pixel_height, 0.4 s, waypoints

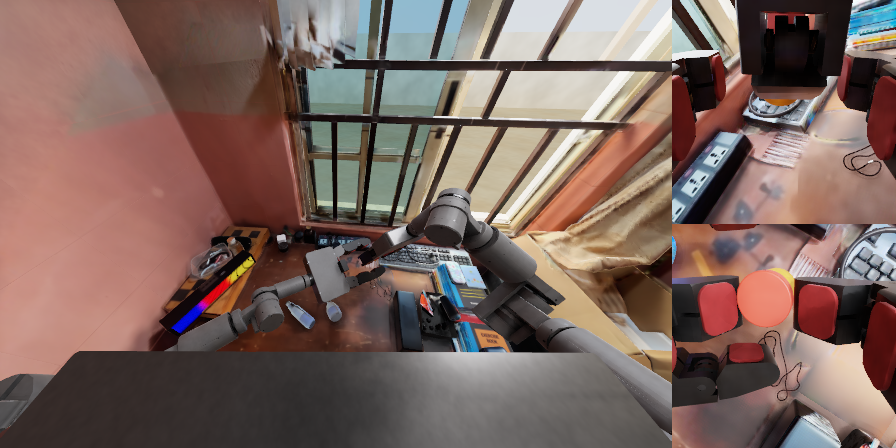R 173 646 495, -17 91 38, 91 -1 42, 6. L 154 640 487, 84 23 50, 37 44 -82, 106. Base. Head 0 43. Camera 796, 0 68 73, 100 0 0

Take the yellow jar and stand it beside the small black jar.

R377256150500500500494 L373256155501500500472 B500500500 E500499
